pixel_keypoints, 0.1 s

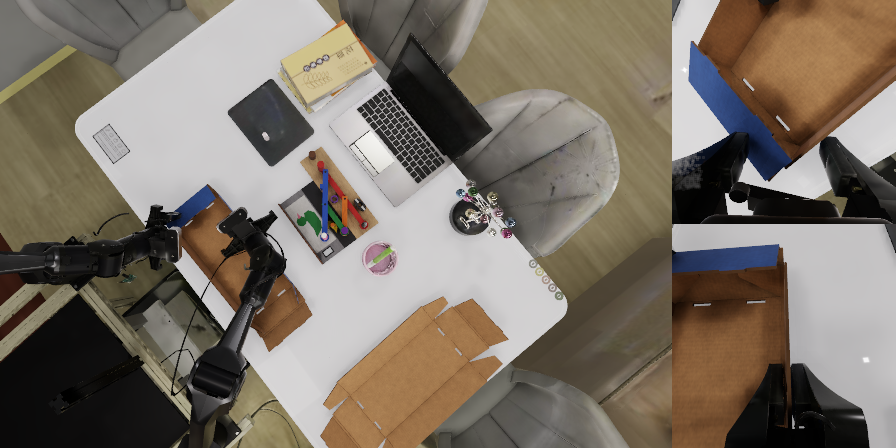R -247 -2 1038, -47 -40 79, 76 -63 13, 3. L -411 16 1009, 28 -26 93, -14 94 30, 61. Camera 1063, 0 -9 -100

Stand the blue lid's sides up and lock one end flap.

R422533525405510525410505525 L305536487342538488348492481
